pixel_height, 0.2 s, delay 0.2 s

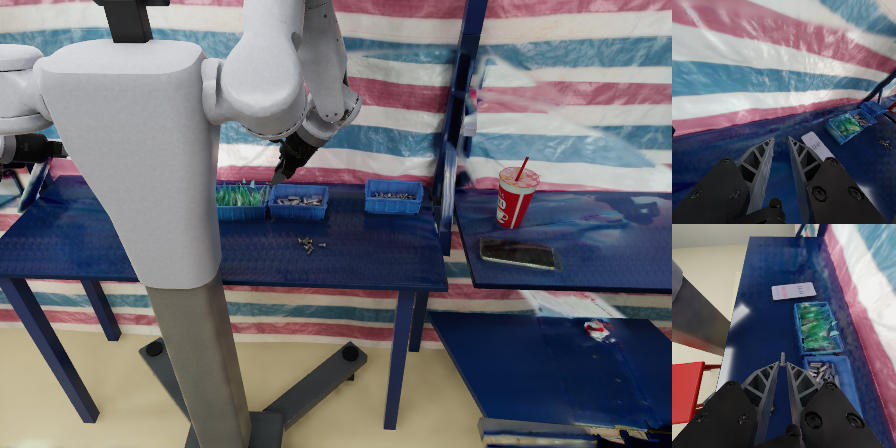R -144 646 948, -56 83 5, 9 0 100, 8. L -614 619 1021, 51 53 67, 86 -25 -45, 18. Camera 800, 0 63 78, 100 0 0

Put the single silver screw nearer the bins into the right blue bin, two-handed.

R274182154500500500493 L136159155474512468499
